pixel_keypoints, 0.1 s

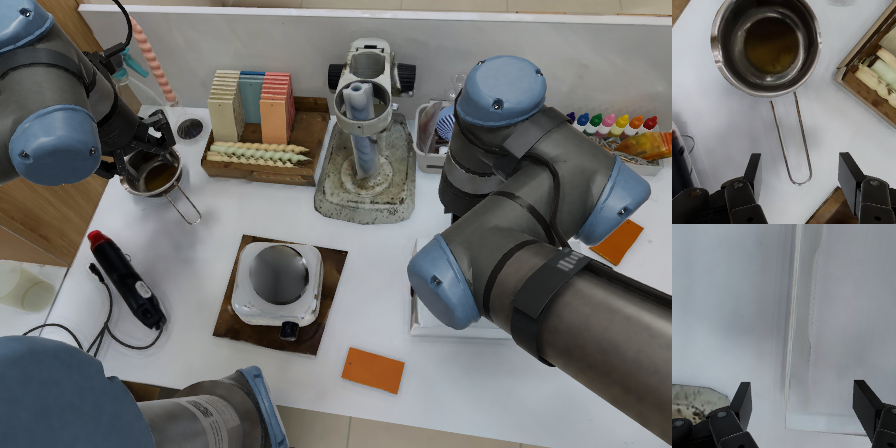R 184 12 695, 9 46 89, 3 89 -46, 70. L -302 -93 728, 8 34 94, 87 -49 11, 54. Camera 750, -9 -45 -89

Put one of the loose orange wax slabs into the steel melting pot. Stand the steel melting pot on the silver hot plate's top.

R688445494654467497679545494 L291369593344411579307449570
